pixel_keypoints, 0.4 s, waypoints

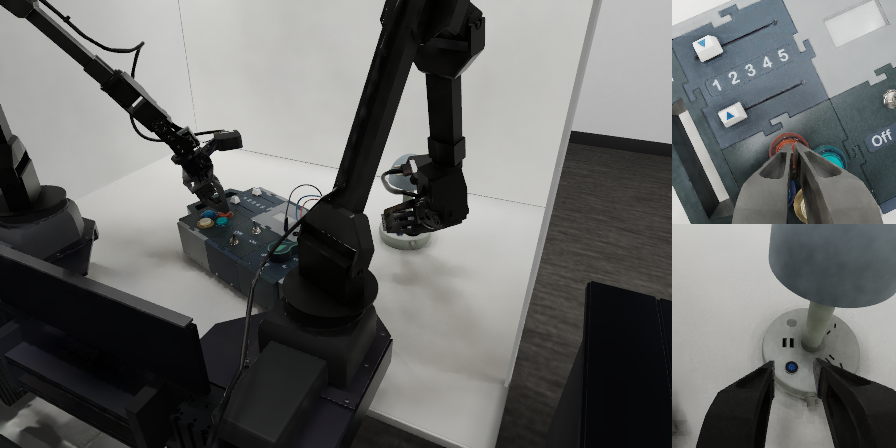R 145 -10 933, -17 4 98, 98 -13 18, 30. L -234 -34 930, 41 69 59, 37 47 -80, 0. Camera 548, 0 -86 -51

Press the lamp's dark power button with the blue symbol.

R602481429557491435599484442 L352412502386482502384476502
